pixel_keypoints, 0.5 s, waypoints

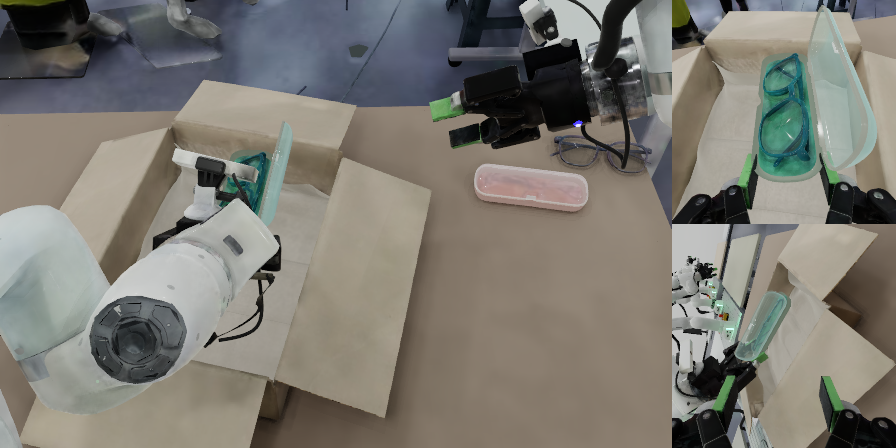R 127 -115 869, -92 20 35, 40 30 87, 76. L -123 13 887, 7 -22 97, 100 8 -5, 58. Camera 826, 0 -62 -78

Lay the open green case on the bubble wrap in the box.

R727288509616337526646359526 L383601571420568564390565562
